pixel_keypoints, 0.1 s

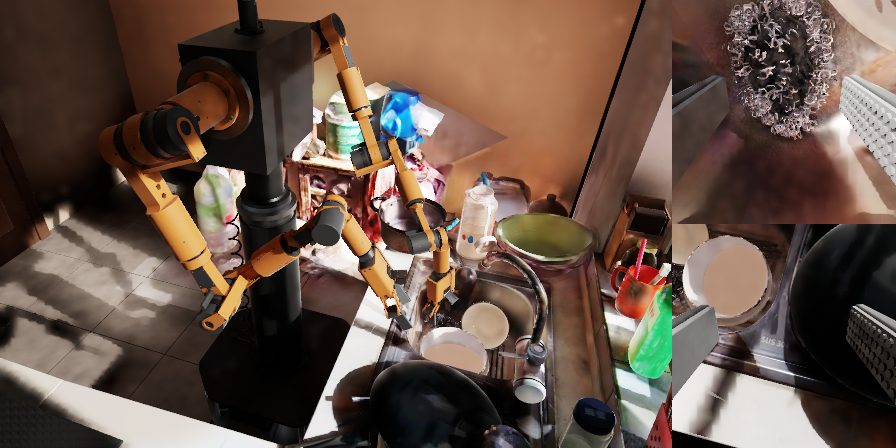R 161 205 1066, 51 73 45, -9 57 -82, 73. L 321 281 1444, 13 76 64, -75 50 -44, 66. Base. Camera 1105, 0 -83 -56

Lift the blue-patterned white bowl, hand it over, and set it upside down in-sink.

R546581500570614500572658500 L604587485597637489611619483 B500500500
